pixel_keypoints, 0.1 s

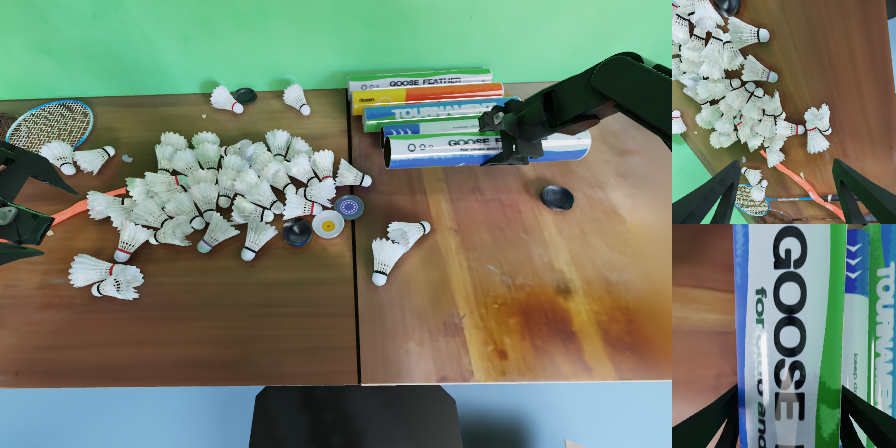R 302 -154 606, -38 17 91, -6 -99 16, 64. L -323 -5 334, 8 25 96, -35 92 -21, 71. Base. Camera 562, -3 -52 -85

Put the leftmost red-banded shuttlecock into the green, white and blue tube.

R695346576645409566640365560 L097428500190553498236437501
